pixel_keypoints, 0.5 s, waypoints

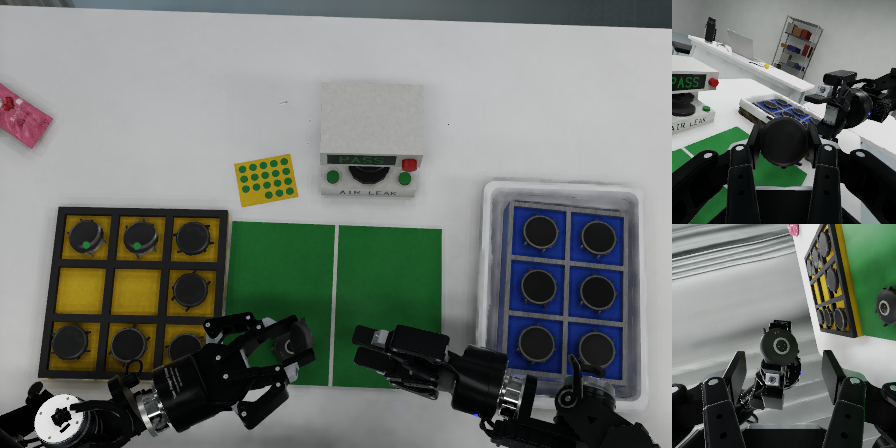R 28 140 943, -95 -25 20, 5 50 86, 64. L -43 132 940, 90 -40 14, 41 71 -57, 46. Camera 1101, 0 -28 -96

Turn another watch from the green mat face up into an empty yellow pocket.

R593697515483682540510673538 L280682495378647569355607549
